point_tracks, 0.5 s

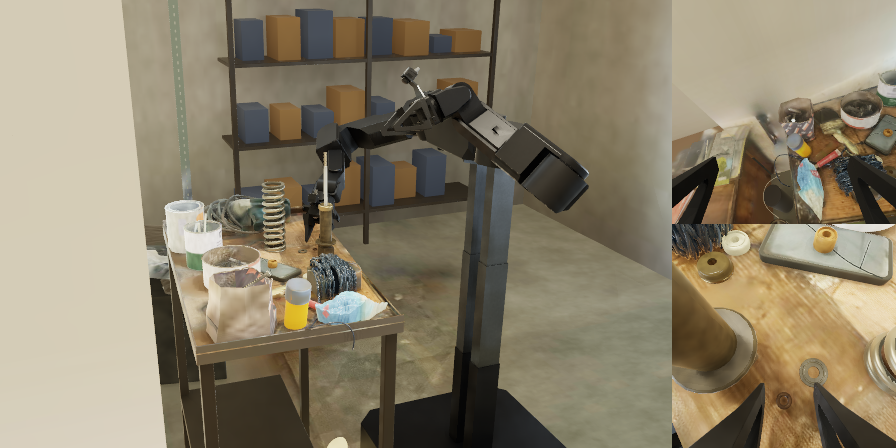R -65 44 2013, -26 90 -34, -94 -14 32, 37. L 125 -211 1543, -88 45 -17, -20 -4 98, 99. Camera 767, 0 -94 -34
0: (324.4, 202.2, 2.055)
1: (322.8, 240.7, 2.004)
2: (304.5, 237.7, 2.022)
10: (438.2, 106.3, 1.562)
11: (384.9, 131.5, 1.601)
12: (400.1, 126.4, 1.484)

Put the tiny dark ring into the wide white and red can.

0: (325.9, 204.7, 2.059)
1: (325.2, 243.3, 2.010)
2: (306.5, 240.6, 2.028)
10: (438.2, 106.3, 1.562)
11: (384.9, 131.6, 1.601)
12: (400.0, 126.5, 1.484)
